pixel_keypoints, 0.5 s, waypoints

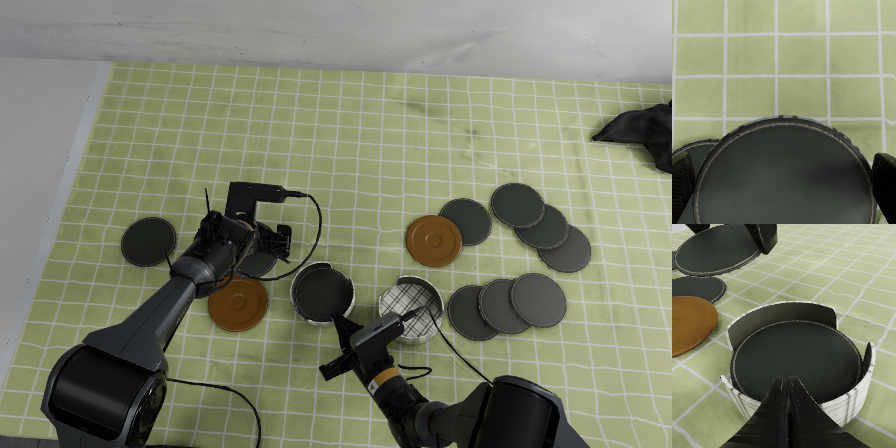R 3 163 903, -51 -58 63, 85 -47 26, 0. L -149 23 929, 0 1 100, 100 9 0, 97. Camera 931, 1 -43 -90

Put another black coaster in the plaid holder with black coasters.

R544732513501663521511654521 L446547478487538480422530481
